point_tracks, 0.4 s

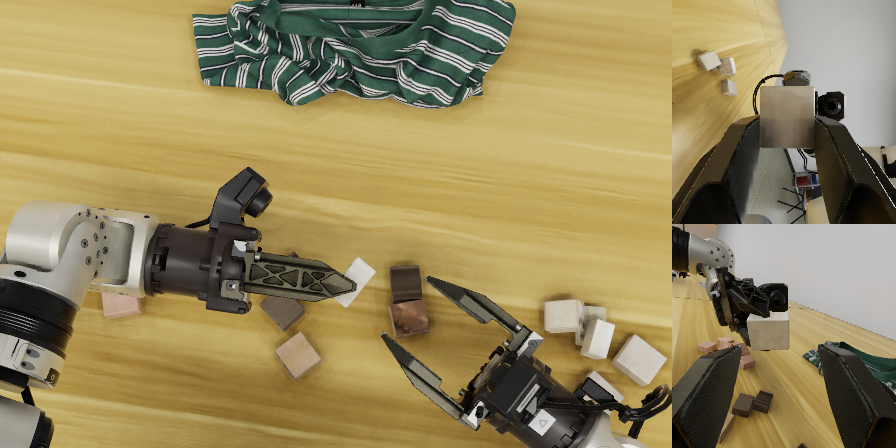R 57 65 622, -79 -61 8, 62 -79 5, 47. L 3 44 633, 99 15 0, 1 -6 -100, 29. Camera 774, 0 -32 -95
0: (552.8, 422.1, 0.613)
1: (387.7, 352.8, 0.620)
2: (445.3, 278.5, 0.624)
10: (175.6, 260.2, 0.633)
11: (340.3, 284.9, 0.608)
12: (339.6, 284.3, 0.658)

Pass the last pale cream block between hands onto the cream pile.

0: (542.6, 425.3, 0.615)
1: (377.1, 359.0, 0.621)
2: (434.0, 283.3, 0.624)
10: (173.0, 263.8, 0.632)
11: (338.0, 283.8, 0.618)
12: (338.5, 284.2, 0.638)
